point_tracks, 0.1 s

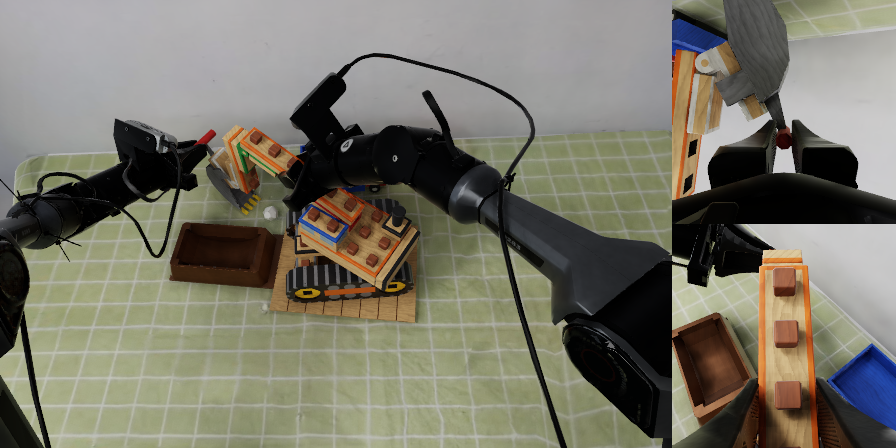R -56 -75 676, -60 -1 80, 57 -71 42, 31. L -225 -119 786, 58 -47 67, -81 -37 45, 12. Camera 711, -5 -54 -84
0: (349.3, 162.0, 0.580)
1: (283.8, 182.5, 0.666)
2: (306.2, 157.7, 0.687)
10: (131.1, 179.9, 0.706)
11: (188.9, 146.6, 0.793)
12: (202.4, 152.6, 0.779)

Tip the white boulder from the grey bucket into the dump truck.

0: (353.9, 160.7, 0.572)
1: (287.6, 180.0, 0.658)
2: (307.9, 156.6, 0.677)
10: (129.1, 176.9, 0.703)
11: (187.9, 144.0, 0.789)
12: (199.4, 148.9, 0.777)
